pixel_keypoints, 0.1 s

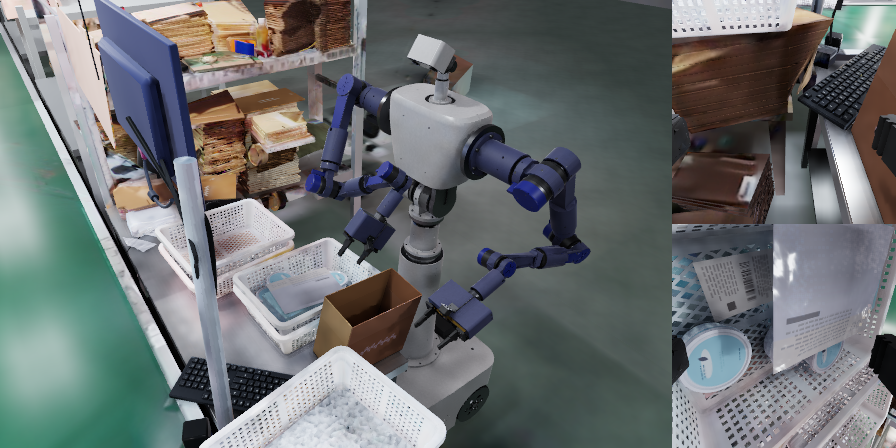R 47 102 1572, -57 80 18, -68 -34 -66, 82. L 243 283 1287, -78 58 -22, -55 -48 69, 82. Camera 1188, 0 -83 -56

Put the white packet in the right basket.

R535508503521559498503546505 L627620500580644500607681500
